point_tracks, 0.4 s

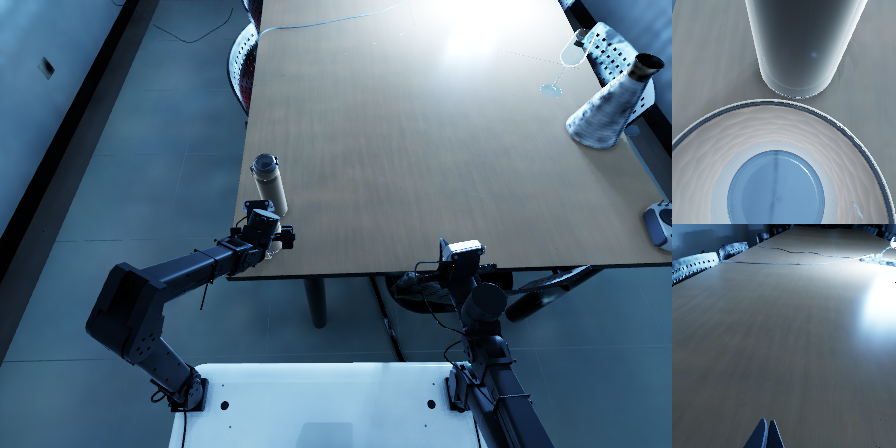R 244 47 797, -17 -79 59, 99 -15 8, 0. L -191 25 954, -6 -20 98, 100 -4 6, 85. Camera 891, 0 -52 -86
0: (464.1, 292.7, 0.726)
1: (439.5, 245.4, 0.797)
2: (448.0, 244.1, 0.798)
10: (258.7, 244.8, 0.837)
11: (284.8, 232.4, 0.957)
12: (245.8, 234.0, 0.951)

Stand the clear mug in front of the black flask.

0: (464.0, 292.7, 0.726)
1: (439.5, 245.4, 0.797)
2: (448.0, 244.0, 0.798)
10: (258.2, 244.6, 0.827)
11: (285.8, 231.7, 0.946)
12: (246.5, 233.5, 0.943)
